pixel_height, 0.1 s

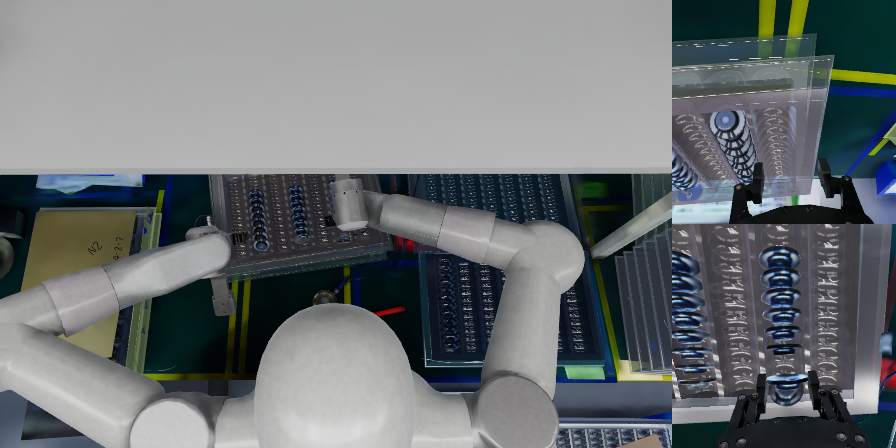R 7 1117 400, -4 97 22, 99 0 16, 39. L -255 1096 357, -6 91 40, -99 0 -14, 52. Camera 1222, -1 94 33, 100 1 0

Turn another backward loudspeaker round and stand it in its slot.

R343223090496500499485 L228238125500500500501
